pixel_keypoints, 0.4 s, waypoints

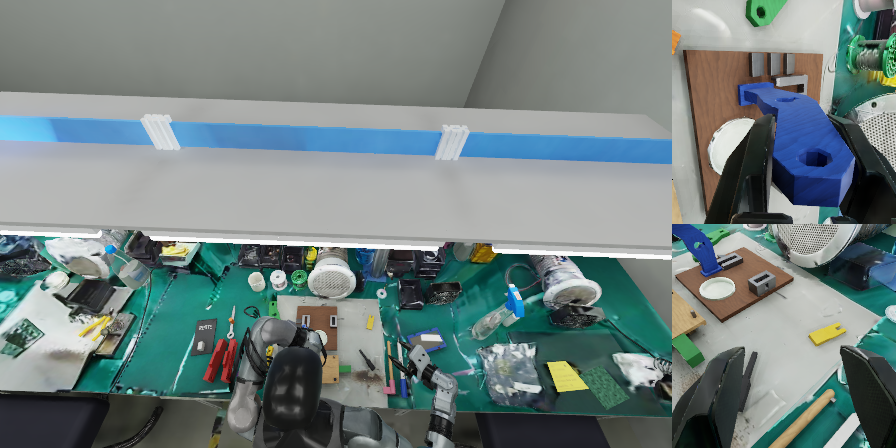R 198 414 882, -68 -26 69, 69 -54 48, 52. L -117 388 956, -25 -4 97, 2 -100 -4, 27. Camera 1090, 2 -64 -76

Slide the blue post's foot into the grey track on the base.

R594724500553703497567674503 L472685504467656504467665503
